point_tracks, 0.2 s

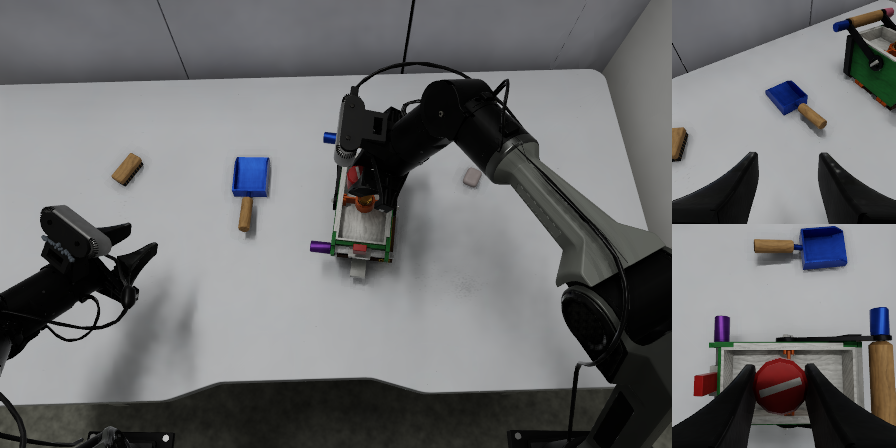R 33 -65 762, -49 29 82, 11 -91 39, 32. L -276 24 748, 50 -42 76, 81 54 -24, 43. Camera 853, -1 -40 -92
0: (411.2, 142.1, 0.663)
1: (358.0, 194.2, 0.752)
2: (361.5, 161.8, 0.772)
10: (57.9, 285.4, 0.657)
11: (152.1, 254.2, 0.741)
12: (119.3, 229.4, 0.756)

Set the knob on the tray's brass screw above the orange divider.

0: (420.7, 138.8, 0.674)
1: (368.6, 181.1, 0.769)
2: (369.9, 168.8, 0.777)
10: (57.9, 285.3, 0.657)
11: (152.1, 254.2, 0.740)
12: (119.3, 229.4, 0.756)
